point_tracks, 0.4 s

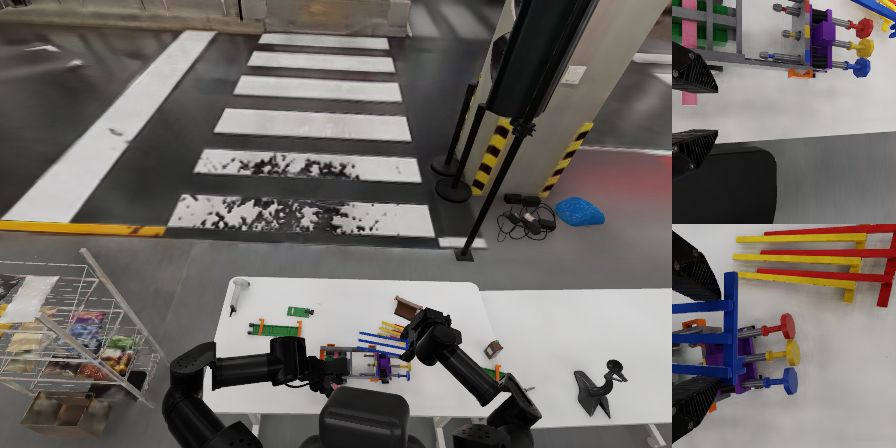R 251 463 1281, -28 64 72, -19 70 -69, 69. L 10 581 1207, 48 61 64, -2 73 -68, 34. Camera 1398, 3 -69 -72
0: (417.7, 334.8, 1.195)
1: (403.7, 336.7, 1.311)
2: (402.4, 359.3, 1.250)
10: (321.8, 378.0, 1.130)
11: (338.8, 397.1, 1.188)
12: (339.0, 380.9, 1.225)

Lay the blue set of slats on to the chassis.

0: (400.1, 335.9, 1.178)
1: (386.6, 343.0, 1.280)
2: (386.5, 355.6, 1.246)
10: (321.4, 389.0, 1.107)
11: (338.8, 408.4, 1.164)
12: (339.0, 391.5, 1.201)
